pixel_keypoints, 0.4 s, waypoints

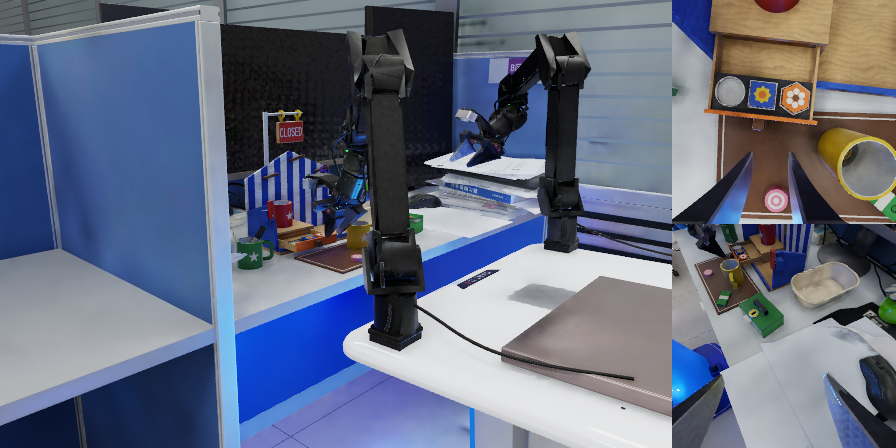R 321 -161 1430, -76 65 -3, -25 -25 94, 87. L -4 15 1190, -31 82 49, 68 -17 72, 31. Camera 365, 0 -97 -25

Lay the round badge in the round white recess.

R661361500636410497615401502 L562452461537519460528527457
